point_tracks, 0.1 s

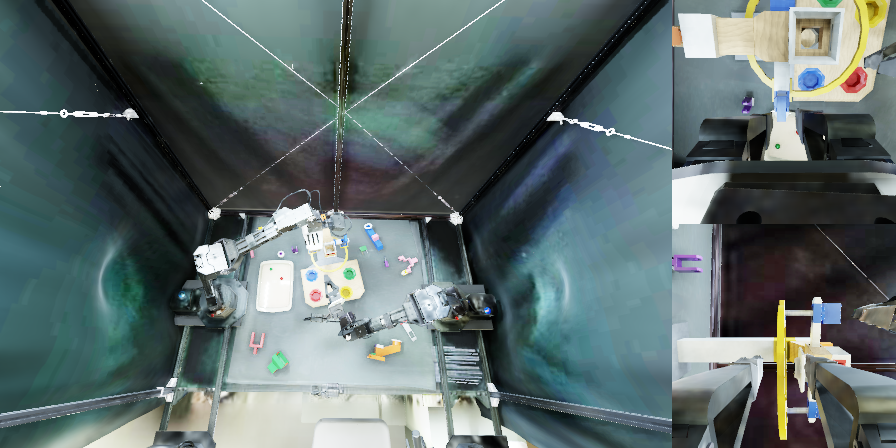R -38 208 1081, -44 -82 37, 3 -42 -91, 28. L -90 62 1035, 0 43 90, 21 88 -43, 18. Camera 1240, 2 -44 -90
0: (340.0, 307.4, 1.036)
1: (326.1, 279.8, 1.102)
2: (326.0, 276.7, 1.059)
10: (308.7, 227.1, 0.927)
11: (312.5, 245.7, 1.027)
12: (310.7, 236.4, 1.043)

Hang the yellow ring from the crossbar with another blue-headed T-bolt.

0: (340.0, 307.4, 1.036)
1: (326.1, 279.9, 1.103)
2: (326.1, 276.7, 1.058)
10: (307.4, 226.1, 0.925)
11: (311.4, 244.9, 1.025)
12: (309.6, 235.5, 1.041)
